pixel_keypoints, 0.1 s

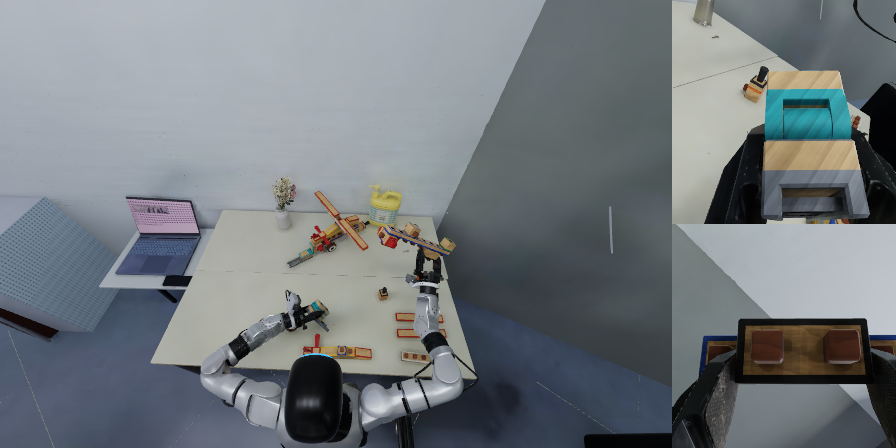R 303 98 824, 17 -92 35, -85 -31 -41, 63. L -57 305 901, 92 -20 34, 39 34 -86, 31. Camera 1066, -1 -65 -76

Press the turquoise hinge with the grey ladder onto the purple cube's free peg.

R587600510589544489579542513 L452640495487625509485621480
